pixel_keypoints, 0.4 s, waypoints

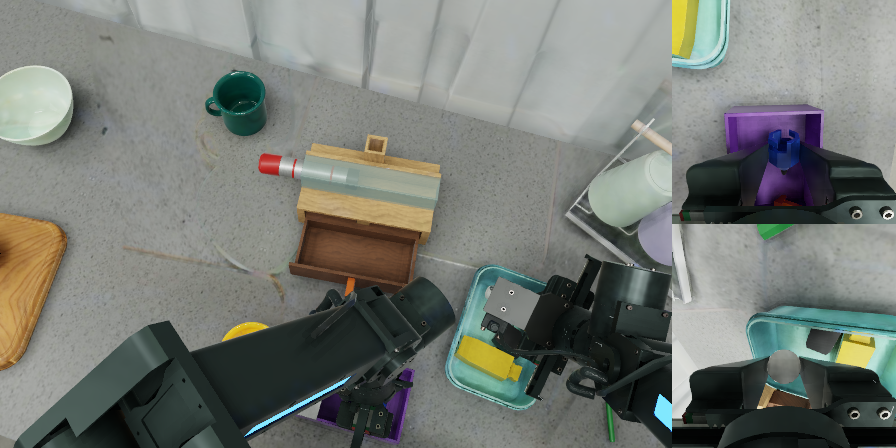R 249 112 726, -16 -9 98, -43 90 1, 30. L 48 223 705, 8 56 82, -26 81 -53, 30. Camera 780, 0 -39 -92

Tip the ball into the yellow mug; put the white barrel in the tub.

R746674511694624509687646509 L537719509539782518542759496
